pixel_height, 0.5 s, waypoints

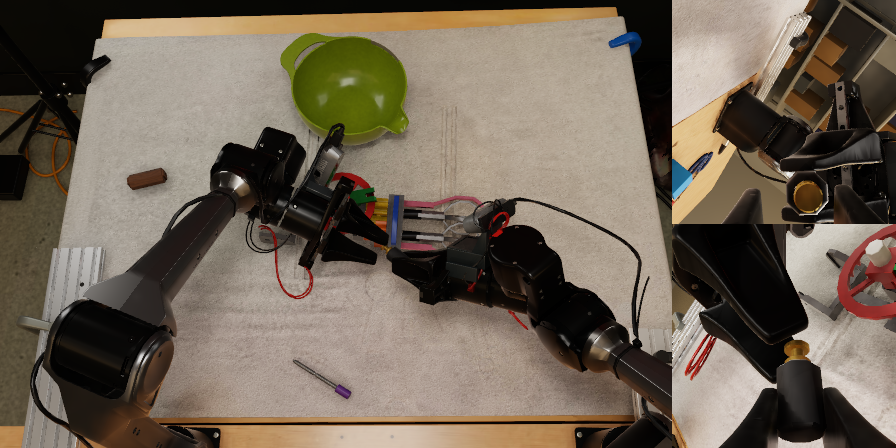R 37 813 266, -84 41 36, 55 64 54, 18. L -4 812 290, 89 30 -35, 44 -76 47, 29. Camera 968, -6 93 37, 100 7 0

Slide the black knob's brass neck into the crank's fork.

R406264155500500500482 L360239164500499499501
